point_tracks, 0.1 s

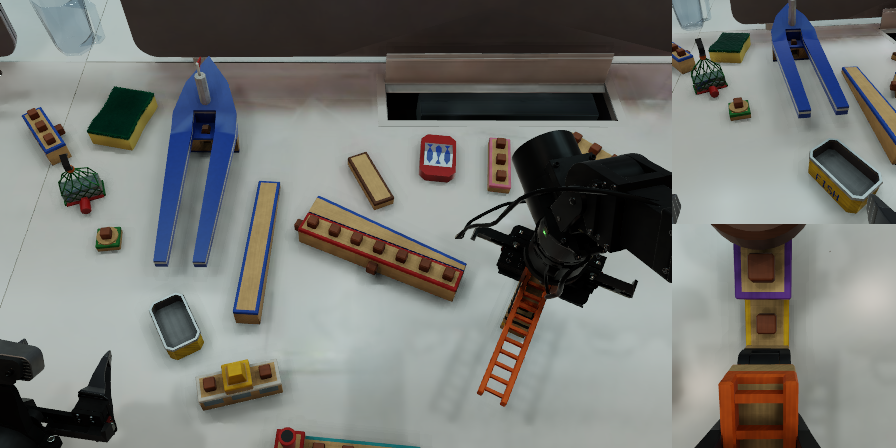R 237 68 729, 12 36 92, 89 37 -26, 31. L -279 135 633, 14 -62 77, 99 11 -8, 89. Camera 719, 0 -57 -82
0: (559.4, 248.1, 0.618)
1: (516.2, 272.9, 0.736)
2: (558.7, 290.3, 0.722)
10: (-2.7, 464.4, 0.540)
11: (113.9, 363.5, 0.629)
12: (12.5, 349.6, 0.638)

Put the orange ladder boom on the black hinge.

0: (557.7, 249.5, 0.621)
1: (527.6, 279.4, 0.734)
2: (544.1, 286.2, 0.729)
10: (-2.7, 464.4, 0.540)
11: (113.9, 363.4, 0.629)
12: (12.5, 349.5, 0.638)
